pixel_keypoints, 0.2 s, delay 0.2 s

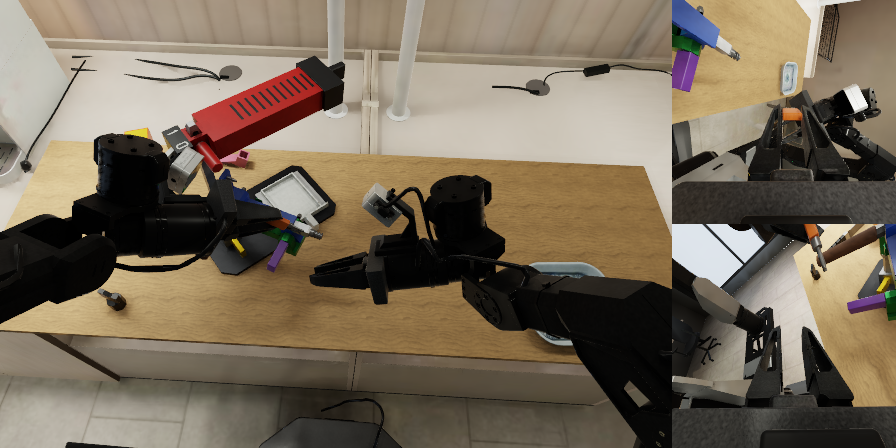R -18 65 572, -97 13 19, 14 -34 93, 17. L -82 -6 565, 81 -4 59, 49 -51 -70, 16. Camera 774, 0 -53 -85

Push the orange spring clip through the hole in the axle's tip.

R580560500484586496489565504 L366454506457449535448458515
